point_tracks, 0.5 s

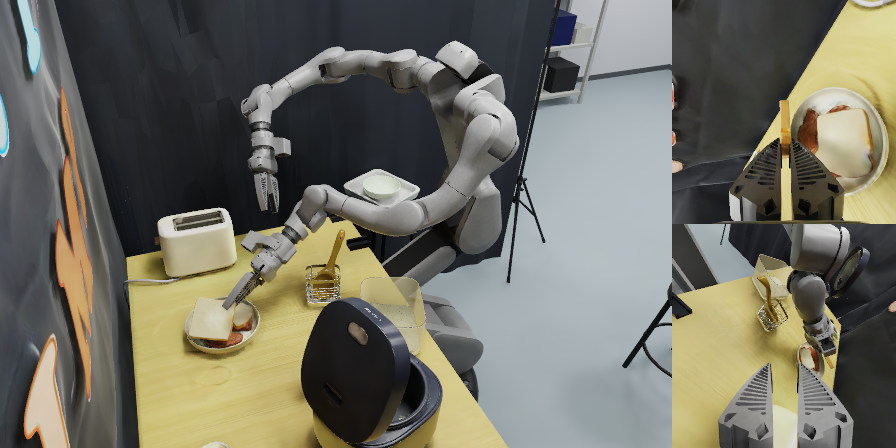R -206 -53 1681, 13 97 -19, -47 -11 -88, 47. L -289 220 1472, -63 73 -26, 6 38 92, 14. Camera 1123, 0 -83 -56
0: (265.0, 169.9, 1.704)
1: (275.4, 208.4, 1.711)
2: (262.8, 205.4, 1.652)
10: (258.6, 271.6, 1.503)
11: (230.6, 306.7, 1.488)
12: (227.5, 303.6, 1.456)

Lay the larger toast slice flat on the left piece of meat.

0: (265.1, 169.9, 1.704)
1: (275.6, 208.5, 1.711)
2: (262.7, 205.5, 1.651)
10: (262.4, 268.2, 1.517)
11: (234.2, 302.3, 1.497)
12: (232.4, 300.5, 1.479)
